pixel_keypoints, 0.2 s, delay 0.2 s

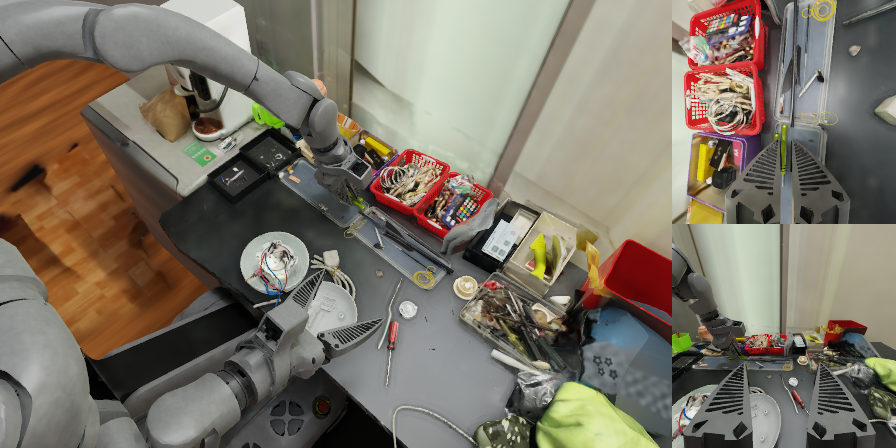R 22 126 778, 63 -36 69, 74 55 -39, 119. L 38 -65 1153, 24 43 87, -60 77 -21, 17. Camera 955, 1 -56 -83

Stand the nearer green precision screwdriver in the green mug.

R465667500484576499544649501 L505426507512471507519458505
